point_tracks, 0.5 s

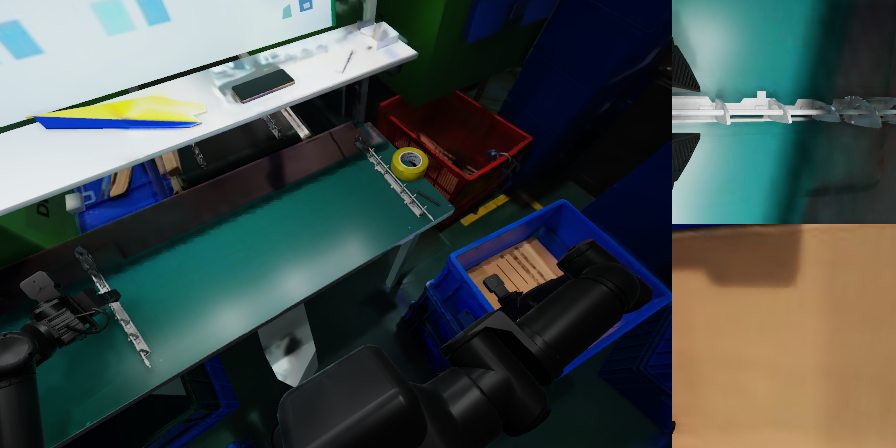R 606 347 1074, 19 43 88, 88 -47 4, 108. L -648 223 817, -34 17 93, 70 -62 37, 30. Camera 864, 0 -52 -85
0: (510.0, 312.3, 0.968)
1: (484.3, 325.8, 1.071)
2: (513.8, 309.1, 1.076)
10: (87.4, 306.9, 0.706)
11: (115.5, 296.6, 0.826)
12: (98.1, 309.2, 0.808)

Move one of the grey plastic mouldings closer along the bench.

0: (509.8, 312.2, 0.968)
1: (484.2, 325.7, 1.071)
2: (513.6, 309.0, 1.076)
10: (92.6, 309.2, 0.721)
11: (114.5, 302.9, 0.836)
12: (107.7, 307.9, 0.828)
